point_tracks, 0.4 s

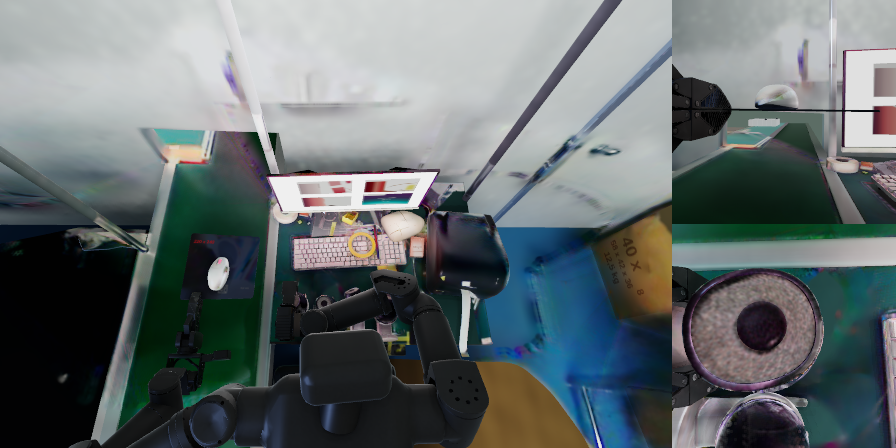R -135 351 1209, -1 31 95, 100 2 0, 55. L -436 227 1094, 1 -91 41, -1 41 91, 2. Camera 1287, 1 -41 -91
0: (293.3, 323.8, 1.095)
1: (286.4, 325.0, 1.209)
2: (307.9, 325.4, 1.209)
10: (190.4, 336.2, 1.045)
11: (198.4, 297.1, 1.104)
12: (195.9, 295.5, 1.084)

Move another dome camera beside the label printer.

0: (293.7, 324.7, 1.105)
1: (292.6, 326.0, 1.219)
2: (302.3, 326.1, 1.219)
10: (190.6, 336.2, 1.046)
11: (198.4, 297.0, 1.103)
12: (196.2, 295.6, 1.085)
